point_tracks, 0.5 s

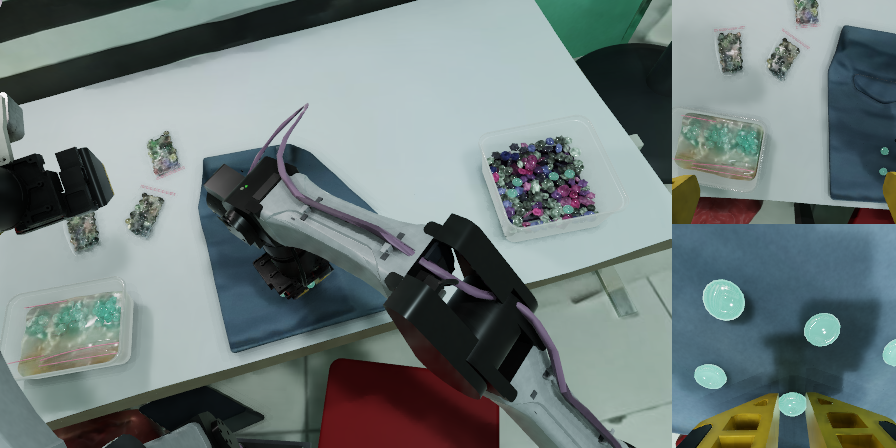R -40 84 740, 15 47 87, 80 -58 17, 13. L -305 -21 529, -5 1 100, 94 -34 5, 94. Camera 725, -12 -45 -88
0: (289.8, 246.3, 0.635)
1: (299.6, 287.9, 0.737)
2: (317.8, 274.4, 0.743)
10: (-30.8, 196.4, 0.409)
11: (99.2, 186.1, 0.532)
12: (-6.0, 222.6, 0.526)

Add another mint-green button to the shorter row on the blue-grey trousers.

0: (289.0, 246.3, 0.636)
1: (299.3, 286.9, 0.738)
2: (315.8, 274.7, 0.743)
10: (-30.8, 196.6, 0.409)
11: (99.2, 186.2, 0.532)
12: (-6.0, 222.8, 0.526)
